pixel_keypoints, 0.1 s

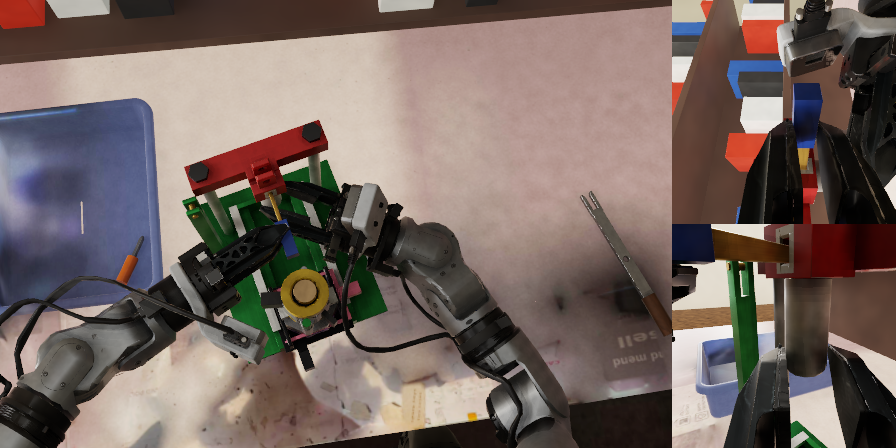R -63 -26 789, -93 -33 -13, 29 -92 27, 22. L -55 10 724, 82 -55 15, 0 28 96, 12. Camera 899, 0 -27 -96

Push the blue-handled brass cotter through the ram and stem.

R545519500437476504443450496 L336615501442515493441506508
